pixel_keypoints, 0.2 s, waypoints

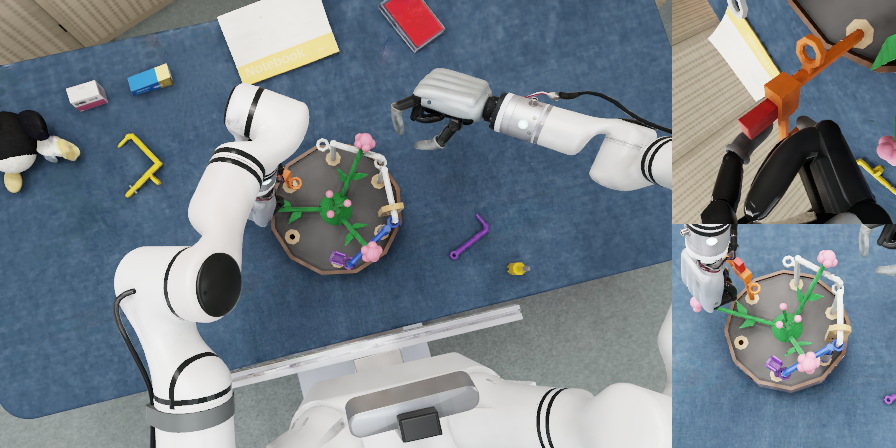R 122 -141 817, -57 67 47, -77 -64 -2, 27, tips -21 101 116, -37 125 138, -30 83 79, -44 83 63, -60 81 54. L -127 -103 866, -13 -71 69, -35 68 64, 23, tips 17 98 119, 42 120 139, 32 81 77, 43 81 61, 56 86 48. Camera 1008, 0 -10 -99

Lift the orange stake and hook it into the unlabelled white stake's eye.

R624283500587387500562356500t500500499 L432482504426421502432398506t500500500
